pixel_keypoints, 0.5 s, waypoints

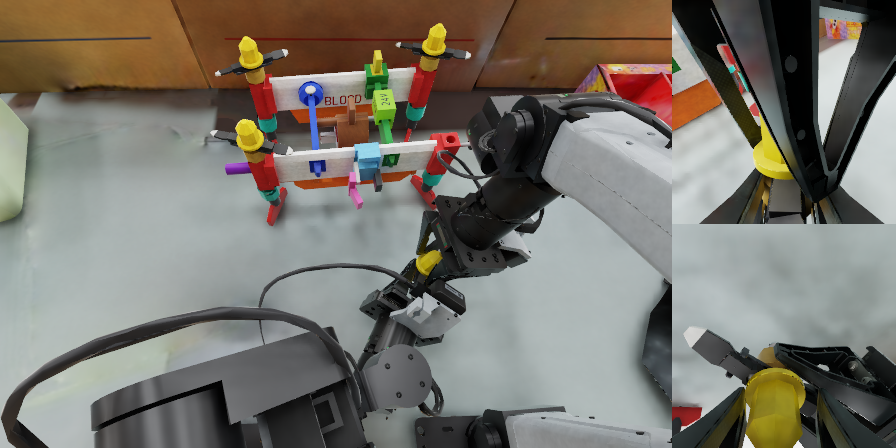R 133 56 469, -34 55 76, 15 83 -54, 44. L 123 72 494, 45 -73 52, 84 54 3, 28. Camera 553, 0 -43 -90

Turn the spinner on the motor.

R653485497587525502602591499 L551684505586579506575568508
